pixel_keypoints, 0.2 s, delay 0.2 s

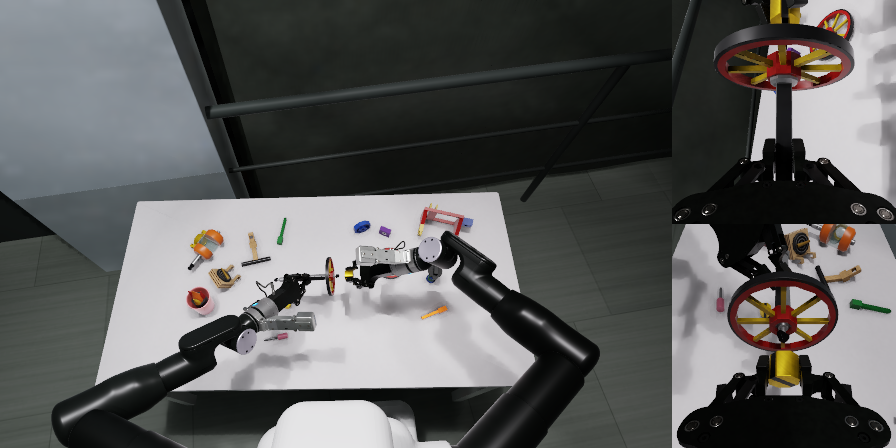R 42 134 1147, -76 25 60, -1 -93 37, 24. L -83 150 1163, 58 -40 71, 14 90 40, 12. Camera 1277, 0 -46 -89

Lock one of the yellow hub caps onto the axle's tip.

R550562499513582502513567497 L439618500470588498468578502
